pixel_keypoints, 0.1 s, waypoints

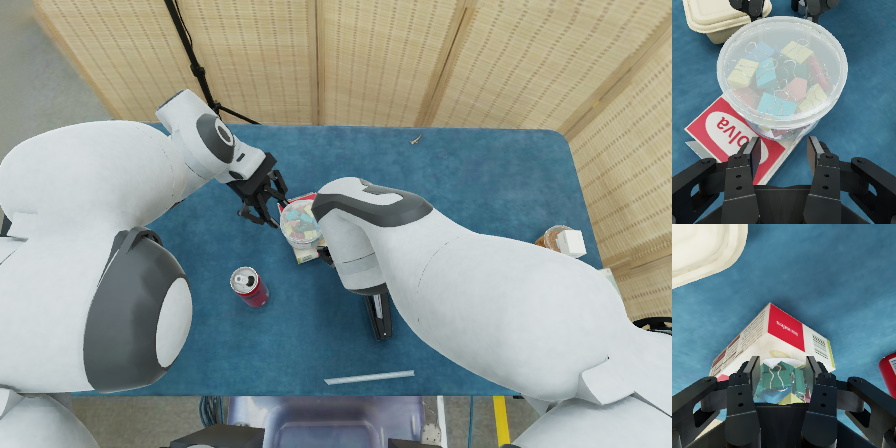R -18 39 816, -52 7 85, -48 80 -36, 41. L -132 -23 840, 49 60 63, -49 79 -37, 41. Camera 840, 2 -40 -92

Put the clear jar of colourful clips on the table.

R514513506493499507478536504 L418440491443508494458474496
